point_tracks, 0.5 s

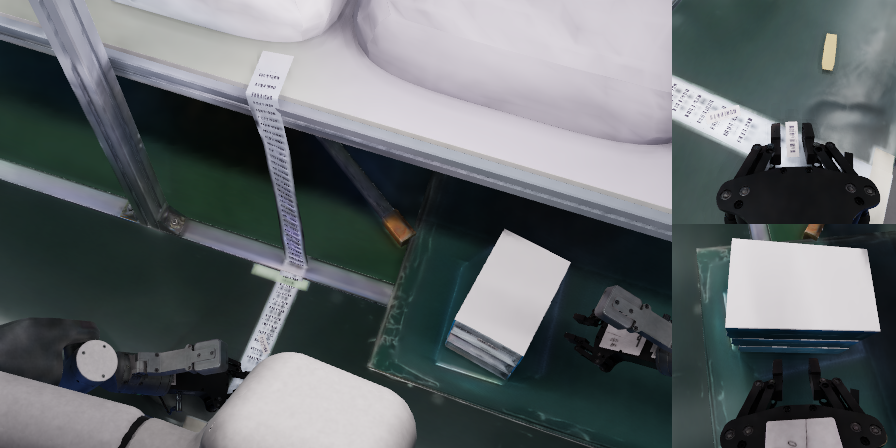R 344 149 1175, -59 -11 80, 48 -84 24, 23. L -140 247 1294, 81 19 56, 9 90 -43, 19. Camera 1279, 0 -43 -90
0: (657.2, 349.9, 1.079)
1: (574.3, 343.4, 1.170)
2: (587.0, 316.5, 1.180)
10: (174.8, 377.3, 1.226)
11: (246.2, 396.3, 1.285)
12: (245.1, 371.3, 1.302)

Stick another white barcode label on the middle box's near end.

0: (657.3, 350.0, 1.079)
1: (574.2, 343.5, 1.170)
2: (587.2, 316.2, 1.180)
10: (175.5, 378.7, 1.231)
11: (246.6, 398.0, 1.289)
12: (245.5, 372.5, 1.307)
